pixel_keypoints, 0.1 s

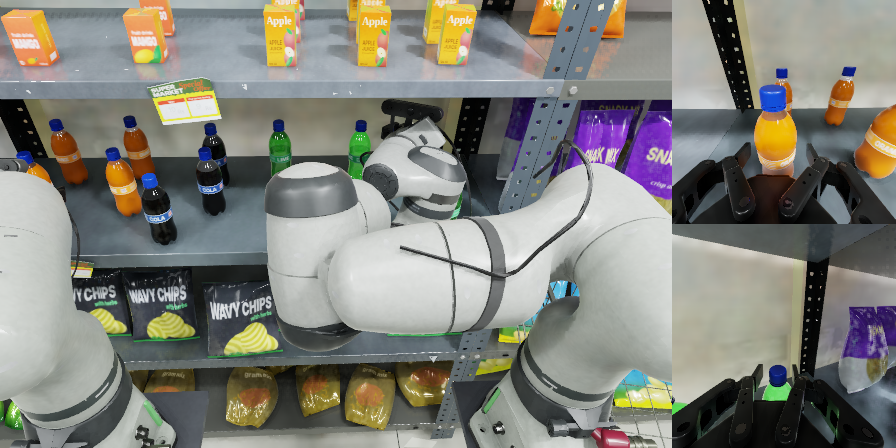R 197 -226 1107, 36 -45 82, 93 25 -27, 50. L -642 -74 1036, -2 -30 95, 100 1 2, 88. Camera 690, 2 -77 -64

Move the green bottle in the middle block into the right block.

R570388484565358486598369484 L171476489233455491180453491
